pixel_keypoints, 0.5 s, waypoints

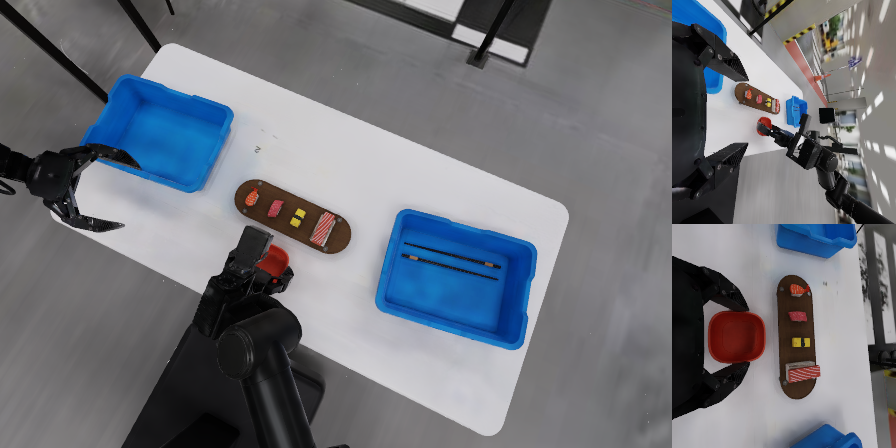R -155 86 784, 15 -19 97, 90 43 -5, 92. L -366 -47 635, 89 25 38, -22 97 -12, 104. Camera 820, -1 -24 -97

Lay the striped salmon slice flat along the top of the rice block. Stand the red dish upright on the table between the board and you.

R415583520419544520454570514 L232434500
